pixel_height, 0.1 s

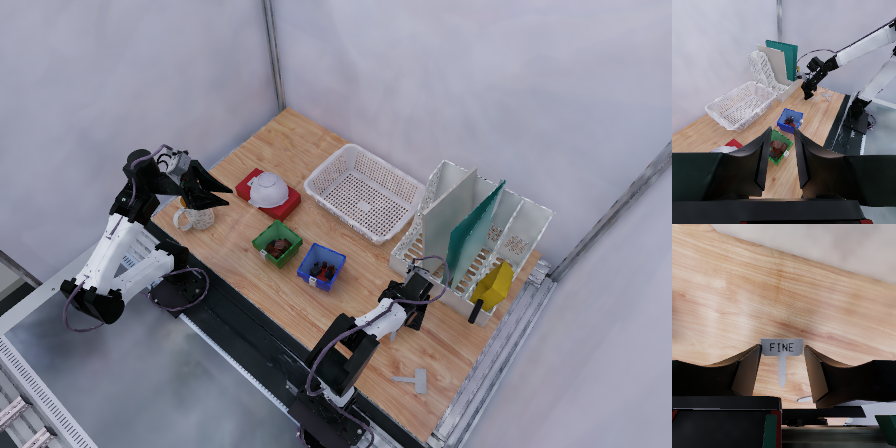R 184 1188 472, 19 87 46, 92 1 -40, 65. L -281 881 669, 100 0 -6, -6 1 -100, 30. Camera 1235, 0 84 55, 100 0 0

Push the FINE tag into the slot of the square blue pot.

R403311056503500497459 L225195353500500500499
